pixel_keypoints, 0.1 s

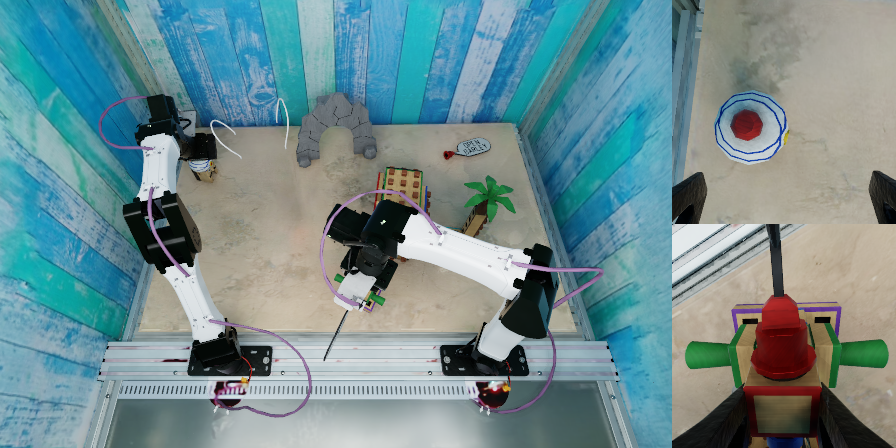R 58 127 811, -10 53 84, -87 -45 18, 31. L -382 -202 1026, 1 -6 100, 100 -8 -1, 87. Camera 943, -2 -49 -87

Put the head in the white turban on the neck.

R533559529532594532523590525 L345385519380393521339401514
